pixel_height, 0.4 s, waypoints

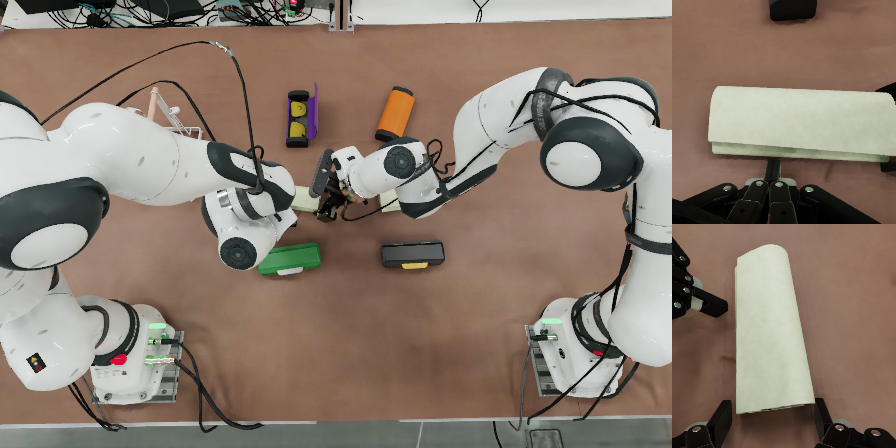R -49 1011 440, -51 85 13, 26 1 97, 71. L -161 1003 407, 7 81 58, 99 0 -13, 0. Camera 1024, -1 94 35, 100 1 0

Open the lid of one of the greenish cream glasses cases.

R322202013500500499501 L279212021500500500499
